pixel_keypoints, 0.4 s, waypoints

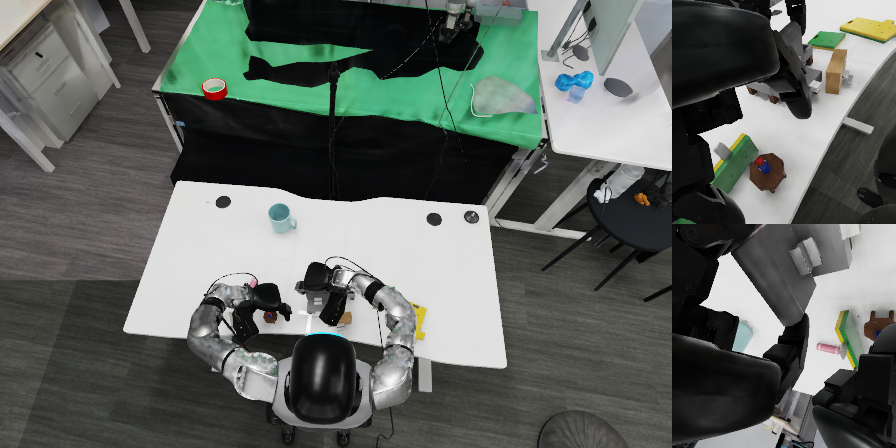R -56 213 1205, 0 51 86, -100 -2 2, 74, tips -13 41 132, -14 127 131, -48 45 63. L -199 287 1180, -8 67 74, -100 -2 -8, 90, tips 0 -32 132, -3 -138 131, -40 -46 63. Camera 1255, 2 -51 -86

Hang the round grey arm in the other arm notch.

R480582509490606508474605507i500500500 L432612500413643500453643500t500500500
